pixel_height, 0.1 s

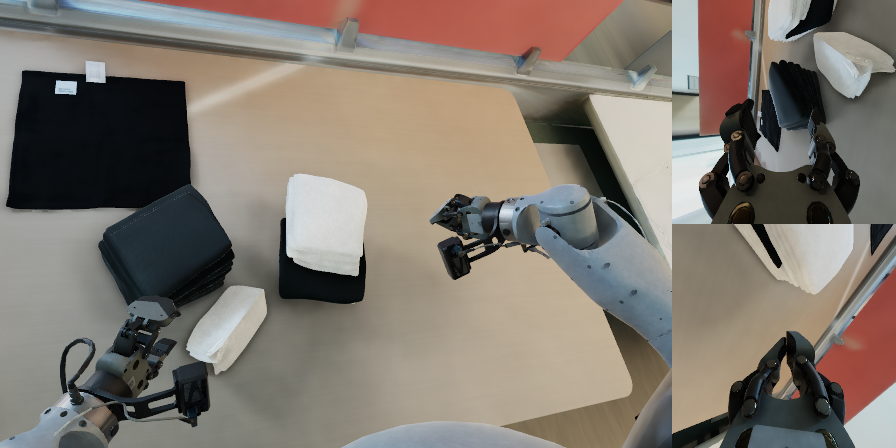R 452 686 430, -44 82 36, -63 -57 53, 0. L -6 704 181, 42 36 83, 22 85 -48, 69. Camera 870, 30 84 46, 94 -34 0

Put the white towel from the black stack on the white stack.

R436215185500500500500 L174341143508513510504
